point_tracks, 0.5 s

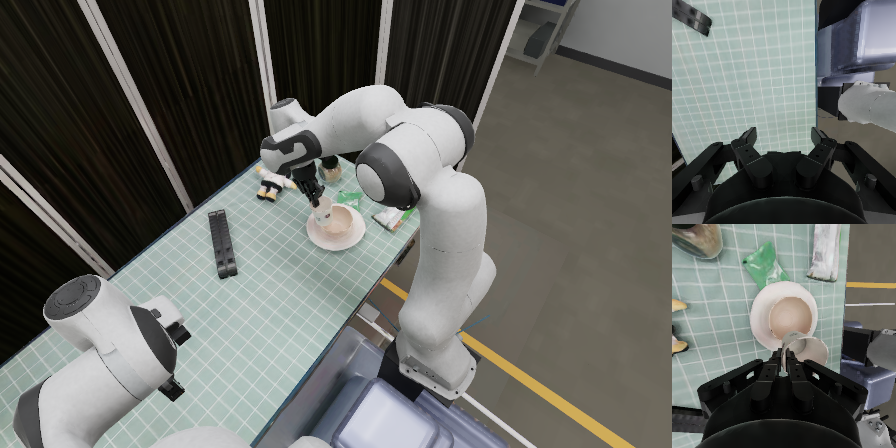R -69 -72 1168, 21 72 66, 70 36 -62, 7. L -334 297 728, 1 63 78, 74 52 -43, 85. Camera 1049, 0 -60 -80
0: (303.8, 169.9, 1.089)
1: (311.1, 199.8, 1.176)
2: (316.8, 202.5, 1.160)
10: (140.2, 353.7, 0.634)
11: (180.5, 394.8, 0.705)
12: (151.7, 357.3, 0.750)

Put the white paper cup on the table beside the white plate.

0: (284.0, 180.7, 1.073)
1: (291.2, 209.2, 1.163)
2: (296.9, 212.5, 1.148)
